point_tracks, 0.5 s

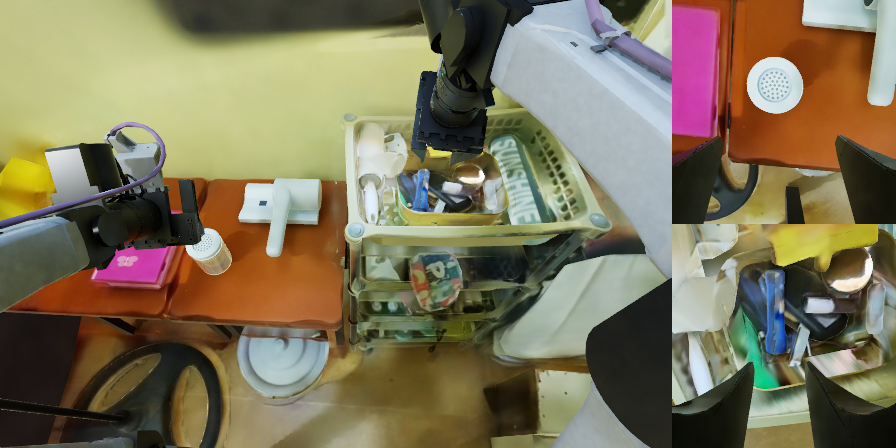R 151 -104 510, 14 6 99, 98 15 -15, 38. L -283 9 606, 1 -17 99, 100 -6 -2, 86. Camera 724, -4 -54 -84
0: (453.8, 126.3, 0.391)
1: (418.1, 151.3, 0.514)
2: (458.5, 156.1, 0.505)
10: (135.2, 245.0, 0.488)
11: (204.9, 227.4, 0.605)
12: (145.1, 231.1, 0.607)

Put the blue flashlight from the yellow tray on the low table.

0: (441.2, 140.7, 0.420)
1: (411.7, 160.0, 0.543)
2: (449.5, 165.3, 0.534)
10: (127.6, 236.8, 0.477)
11: (199.7, 217.8, 0.594)
12: (137.9, 220.8, 0.595)
